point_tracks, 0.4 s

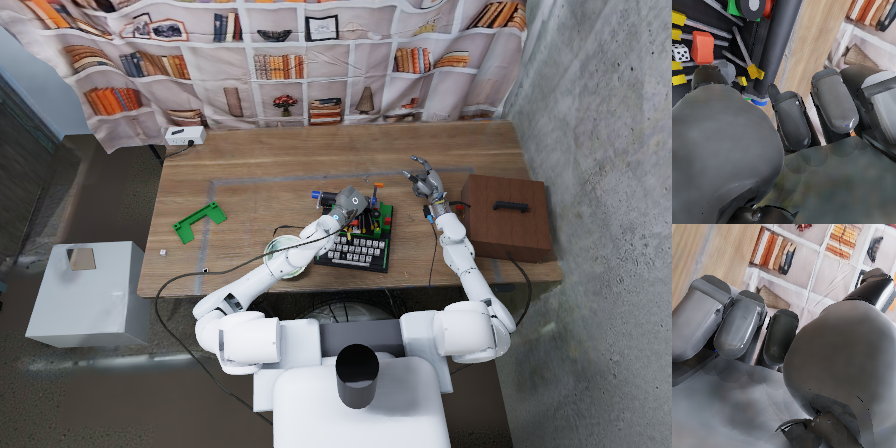R 248 -193 1420, -90 -41 14, -36 54 -76, 95, tips -60 -111 232, -64 -227 231, -14 -138 140, 5 -143 133, 20 -150 124. L 58 -50 1378, -16 3 99, 42 -90 10, 40, tips -68 143 222, -68 193 222, -32 150 130, -9 154 129, 2 168 111. Camera 1332, -1 -47 -88
0: (439.0, 182.4, 1.403)
1: (410.5, 161.9, 1.464)
2: (402.9, 176.4, 1.377)
3: (-0.060, -0.111, 0.232)
4: (-0.064, -0.227, 0.231)
5: (-0.014, -0.138, 0.140)
6: (0.005, -0.143, 0.133)
7: (0.020, -0.150, 0.124)
10: (361.0, 206.6, 1.259)
11: (356.8, 201.2, 1.381)
12: (349.5, 217.2, 1.375)
13: (-0.068, 0.143, 0.222)
14: (-0.068, 0.193, 0.222)
15: (-0.032, 0.150, 0.130)
16: (-0.009, 0.154, 0.129)
17: (0.002, 0.168, 0.111)

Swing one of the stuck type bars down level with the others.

10: (362.1, 213.6, 1.276)
11: (357.9, 207.7, 1.398)
12: (350.7, 224.3, 1.391)
13: (-0.068, 0.144, 0.222)
14: (-0.067, 0.192, 0.222)
